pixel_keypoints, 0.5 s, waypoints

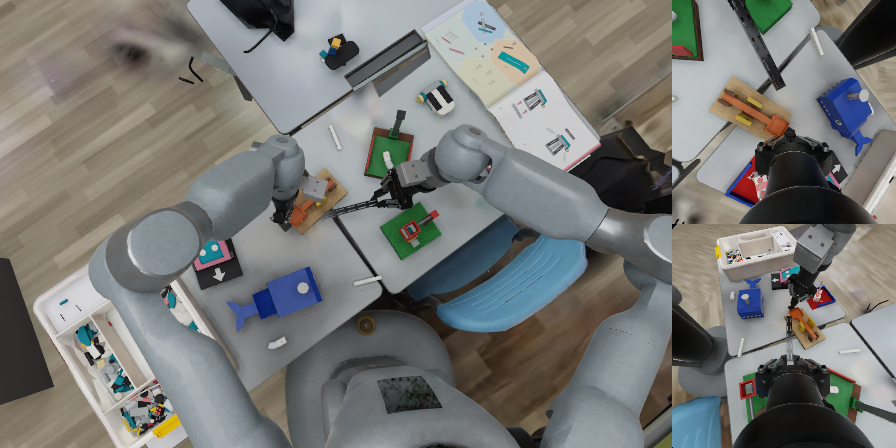R 89 -51 1078, -48 25 84, -25 -96 14, 15. L -123 -2 1141, -6 39 92, -24 89 -40, 0. Camera 1165, 0 -15 -99

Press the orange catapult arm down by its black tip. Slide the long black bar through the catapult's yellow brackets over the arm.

R567486491534498495535486493 L449468500449504500452494500
